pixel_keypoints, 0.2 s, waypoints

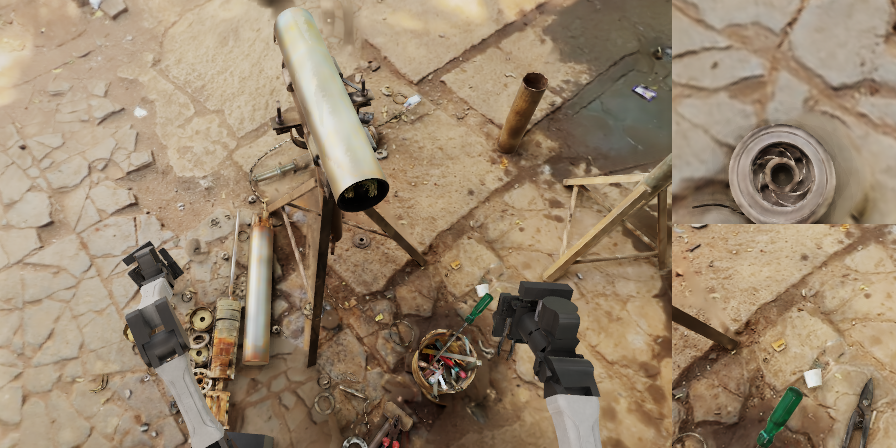R 391 211 989, 2 -35 94, 100 6 0, 73. L -549 177 1416, -44 -9 89, 74 -59 31, 74. Camera 1387, 1 -46 -89

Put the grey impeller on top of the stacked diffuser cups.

R696691500654639500695643500 L332595515340570514315597514
